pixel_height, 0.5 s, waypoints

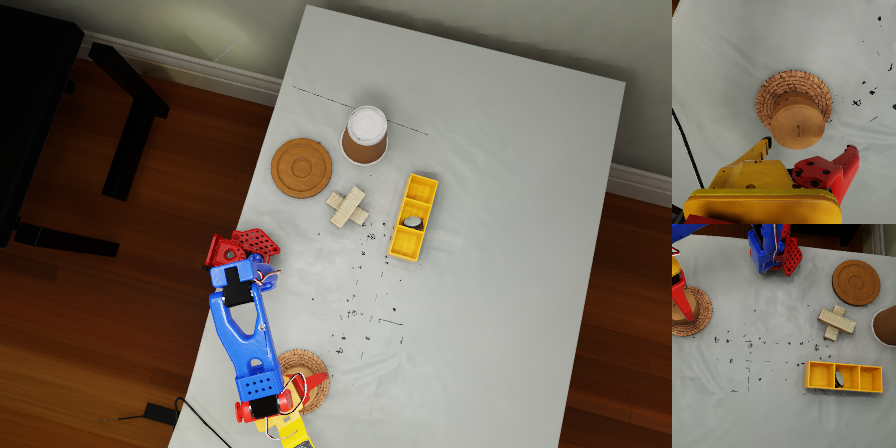R -74 723 -166, 4 98 -18, 87 5 49, 72. Camera 800, 0 99 14, 100 0 0

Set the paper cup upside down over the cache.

R360367096494442497499
